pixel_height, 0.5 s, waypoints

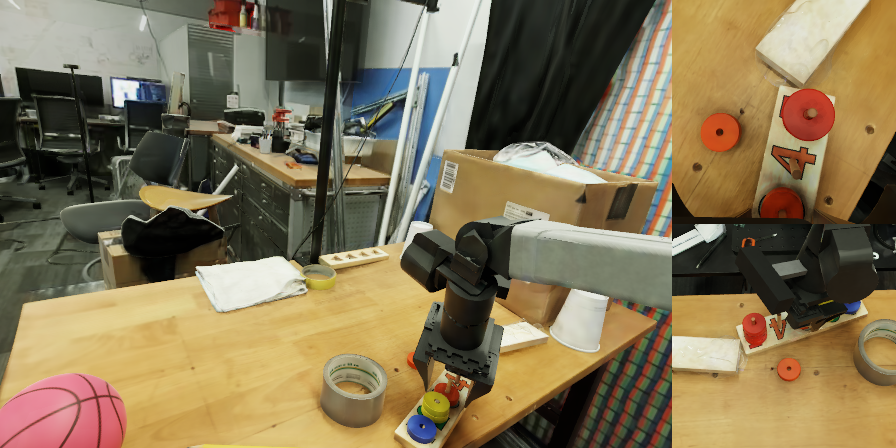R 198 381 423, 19 92 36, 89 0 -46, 53. Camera 409, 3 32 95, 100 -10 0

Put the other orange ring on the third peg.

R443336092505475505498
